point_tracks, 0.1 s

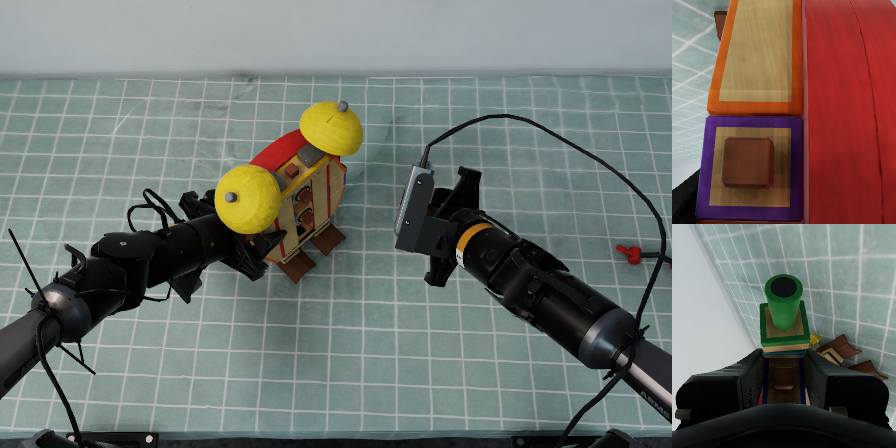R 115 -18 757, -30 -31 90, -25 94 24, 31. L -102 -2 786, 55 -23 80, -70 -66 29, 61. Camera 852, 0 -40 -92
0: (472.3, 242.0, 0.649)
1: (431.1, 191.3, 0.751)
2: (419.6, 228.5, 0.763)
10: (192.0, 245.7, 0.691)
11: (239.8, 202.9, 0.798)
12: (279.5, 242.4, 0.775)

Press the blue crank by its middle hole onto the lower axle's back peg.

0: (455.3, 259.1, 0.642)
1: (403.8, 219.6, 0.745)
2: (395.7, 233.1, 0.746)
10: (192.6, 246.5, 0.690)
11: (251.0, 214.0, 0.792)
12: (270.5, 233.7, 0.779)
